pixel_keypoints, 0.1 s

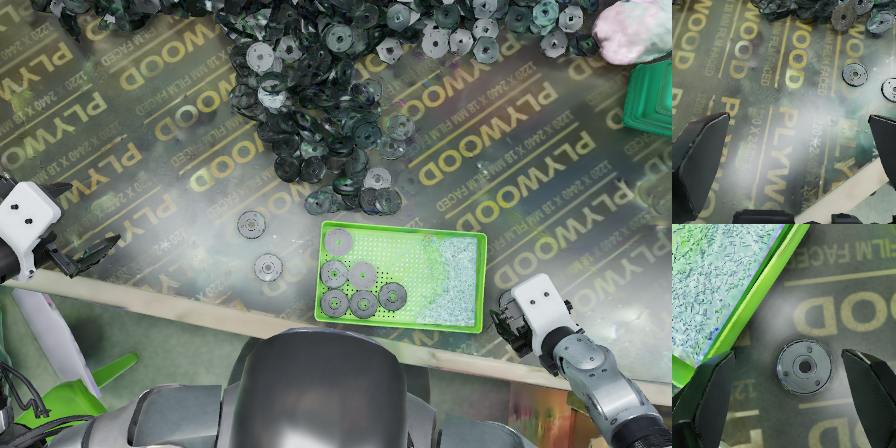R 256 115 821, -25 -34 91, 88 -46 7, 59. L -296 -11 682, 50 -41 76, 70 71 -7, 81. Camera 878, 2 -10 -99

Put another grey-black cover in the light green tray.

R731687509655640509705600508 L156555497280533498222438497
